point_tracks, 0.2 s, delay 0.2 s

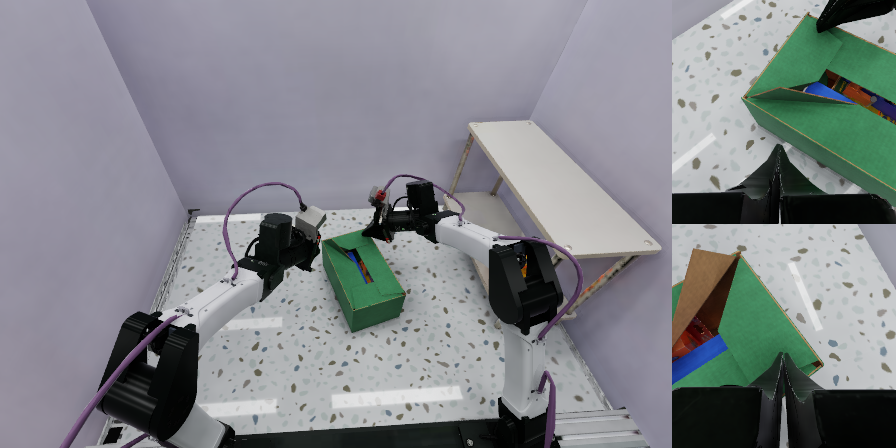R 86 24 894, -89 6 46, 27 -73 62, 0. L -49 72 808, 54 -22 81, 80 43 -41, 0. Camera 812, 0 -69 -73
0: (405.9, 229.9, 0.839)
1: (364.5, 234.7, 0.888)
2: (366.0, 229.6, 0.900)
10: (287.3, 266.3, 0.711)
11: (320.5, 253.0, 0.804)
12: (314.7, 249.4, 0.812)

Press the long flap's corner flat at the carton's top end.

0: (405.3, 235.2, 0.839)
1: (363.9, 241.4, 0.885)
2: (365.2, 236.4, 0.899)
10: (287.3, 266.4, 0.711)
11: (320.5, 253.0, 0.804)
12: (314.6, 249.5, 0.813)
